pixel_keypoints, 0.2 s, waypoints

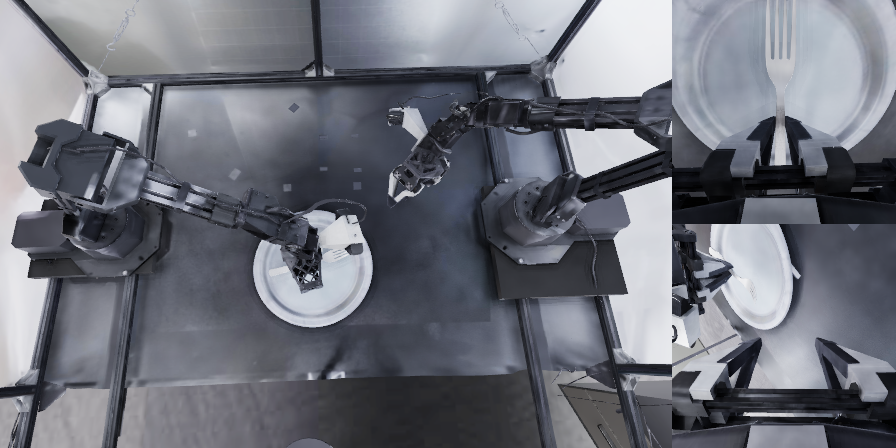R 129 -53 799, -47 65 60, 58 -29 76, 59. L -67 83 838, -2 32 95, 29 91 -30, 9. Camera 870, 0 -31 -95

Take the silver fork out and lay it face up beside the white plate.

R599396500555468503570455497 L451531454461561462457548459
